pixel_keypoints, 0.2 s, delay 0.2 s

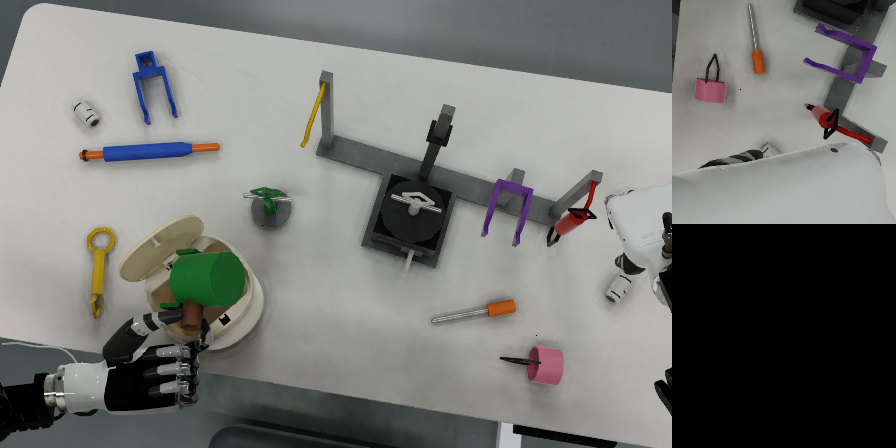R 331 22 773, -13 26 96, -5 -97 25, 34, tips -42 127 185, -42 179 195, -48 131 147, -67 136 137, -87 143 130. L -164 107 747, 60 -75 -27, 73 38 57, 24, tips 17 111 196, 17 171 199, 28 130 154, 49 134 149, 71 139 144. Camera 967, 0 -26 -97

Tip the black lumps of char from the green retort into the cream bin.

R842488500782566499774491501t500501500i500499500 L334755493371629472347623494t500500500i500500500
